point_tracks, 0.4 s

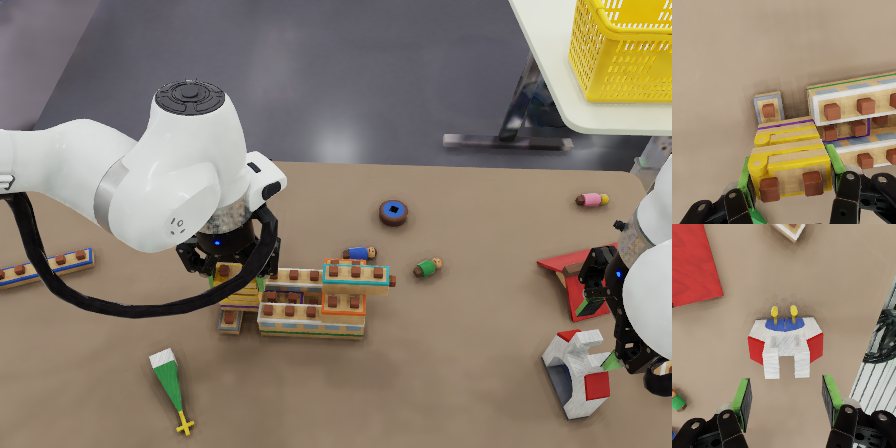R 325 139 683, 0 63 78, 16 77 -62, 68. L -147 86 826, 0 63 78, 100 4 -3, 64. Camera 778, 0 -62 -78
0: (641.3, 283.8, 0.590)
1: (583.6, 305.6, 0.711)
2: (615.7, 369.6, 0.656)
10: (225.1, 232.3, 0.732)
11: (265.3, 282.9, 0.824)
12: (209.5, 280.4, 0.827)

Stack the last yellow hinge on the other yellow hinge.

0: (641.3, 283.7, 0.590)
1: (583.5, 305.3, 0.711)
2: (615.8, 369.8, 0.656)
10: (225.5, 234.3, 0.735)
11: (252.1, 283.9, 0.828)
12: (223.3, 282.8, 0.829)
